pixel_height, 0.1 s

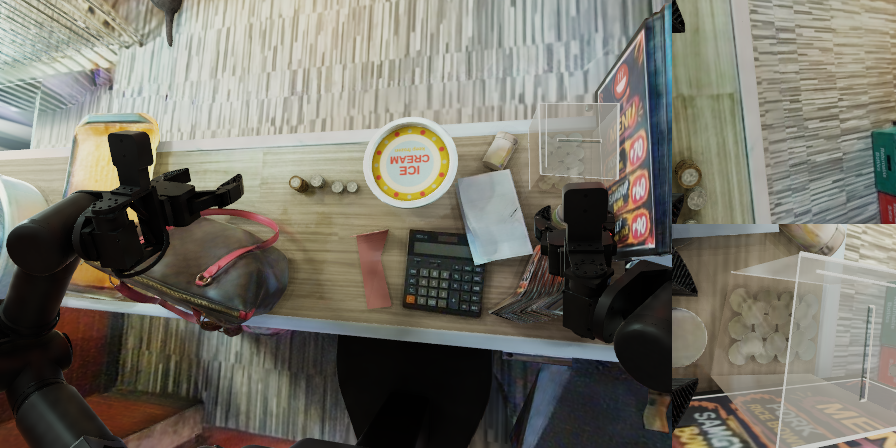R 174 791 112, 13 82 56, 99 -14 -3, 59. L -433 642 189, 9 83 55, 99 0 -17, 105. Camera 844, -30 95 13, 95 30 0

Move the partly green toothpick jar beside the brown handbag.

R570211048501500500493
